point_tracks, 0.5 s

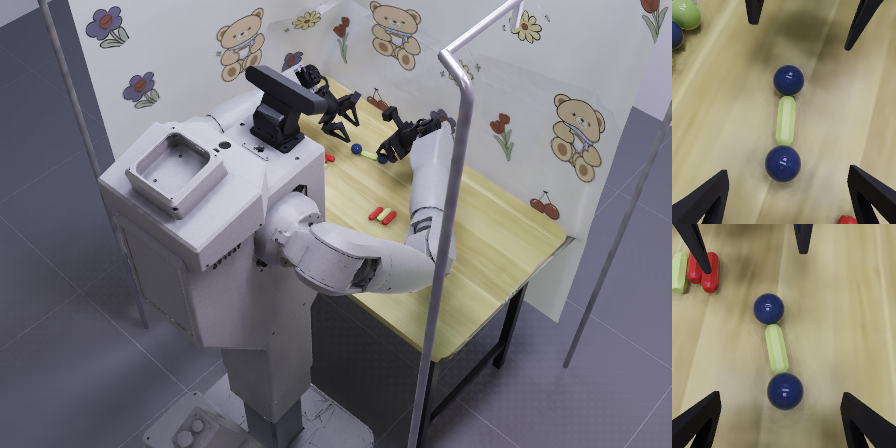R 150 -228 2427, -55 9 83, 65 -58 49, 74. L 45 -273 2464, 62 68 39, -39 70 -60, 74. Base. Camera 1808, 0 -64 -77
0: (413.6, 138.3, 2.327)
1: (377.7, 154.3, 2.404)
2: (397.6, 136.9, 2.450)
10: (325.9, 101.0, 2.417)
11: (345.1, 141.4, 2.435)
12: (357.3, 121.3, 2.492)
base: (0.000, 0.000, 0.000)

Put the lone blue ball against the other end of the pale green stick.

0: (414.7, 137.4, 2.323)
1: (378.6, 153.5, 2.400)
2: (398.7, 136.0, 2.446)
10: (325.7, 99.8, 2.414)
11: (344.8, 140.3, 2.431)
12: (357.2, 120.0, 2.489)
